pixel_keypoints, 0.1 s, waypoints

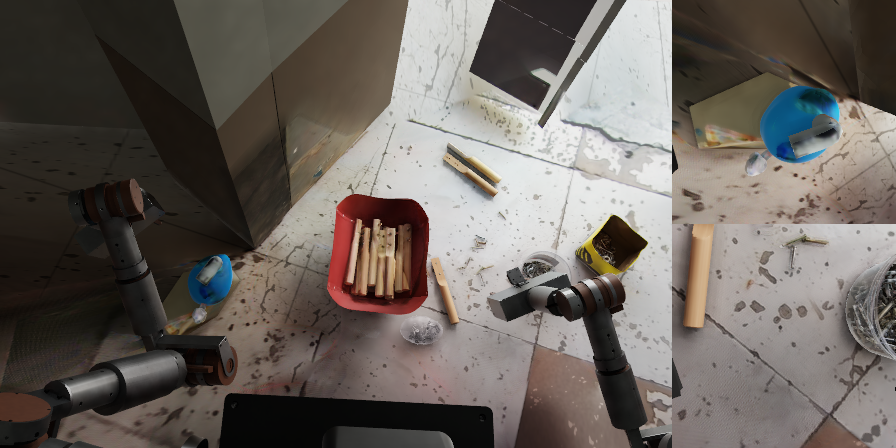R 381 147 1311, -5 3 100, 93 -37 6, 72. L -397 14 1218, -1 14 99, 79 -61 9, 72. Camera 1477, 1 -37 -93

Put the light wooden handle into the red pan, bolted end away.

R652637554616637548653618550 L284498500
